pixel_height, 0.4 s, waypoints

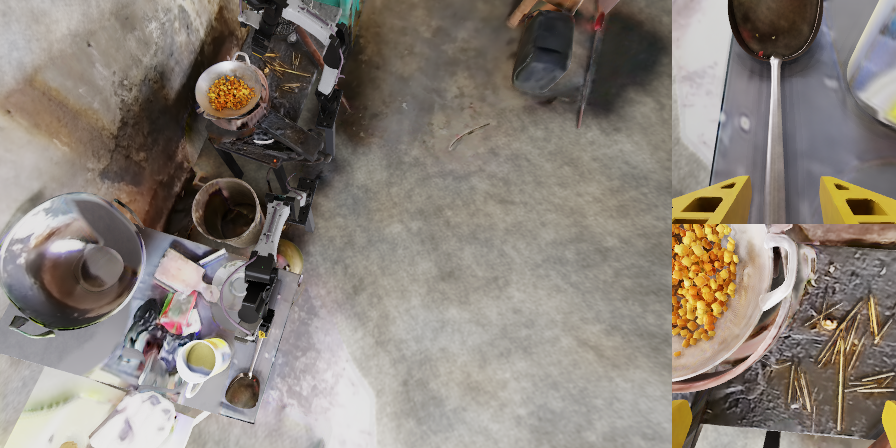R -289 1157 1032, -42 90 10, 23 0 97, 94. L -251 1148 -49, -20 69 -70, -96 -1 26, 34. Camera 1458, 0 97 25, 100 0 0

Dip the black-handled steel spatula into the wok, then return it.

R261041301500500500500 L257331318498499500501
